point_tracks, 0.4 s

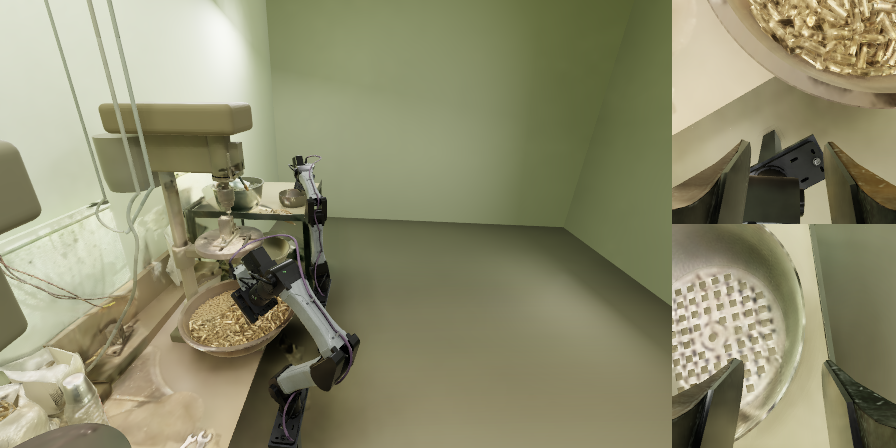R -176 -190 1784, 10 14 99, 96 24 -13, 45. L -243 273 925, -55 49 67, 56 -37 74, 44. Camera 926, 0 -92 -39
0: (300.7, 185.2, 1.666)
1: (299.7, 189.4, 1.788)
2: (310.6, 192.0, 1.780)
10: (270.6, 303.0, 0.844)
11: (261.8, 310.1, 0.948)
12: (245.5, 322.7, 0.901)

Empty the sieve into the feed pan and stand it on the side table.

0: (301.4, 181.7, 1.642)
1: (300.9, 183.9, 1.766)
2: (312.0, 186.7, 1.757)
10: (270.5, 303.0, 0.844)
11: (261.8, 310.0, 0.948)
12: (245.3, 322.7, 0.901)
